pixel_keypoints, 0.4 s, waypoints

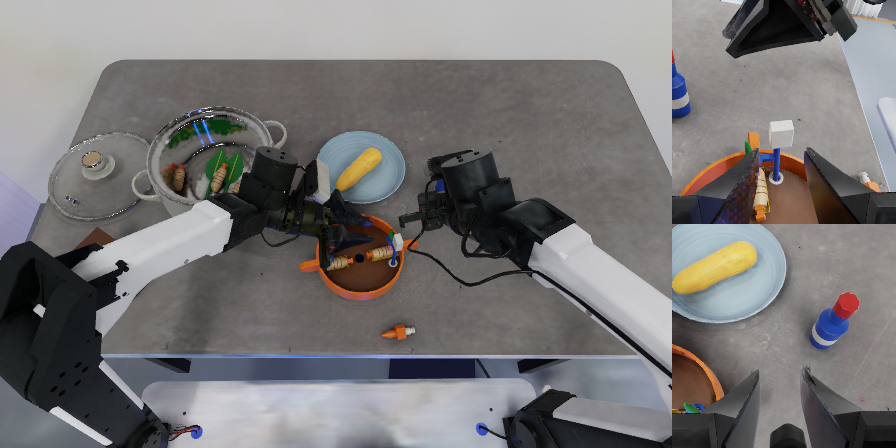R 170 -38 669, -9 -21 97, 98 -21 5, 23. L 49 12 659, 92 19 34, 6 79 -61, 29. Camera 739, 0 -47 -88

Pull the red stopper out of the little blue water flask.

R649361598609418575632405584 L449510490526541437527491423
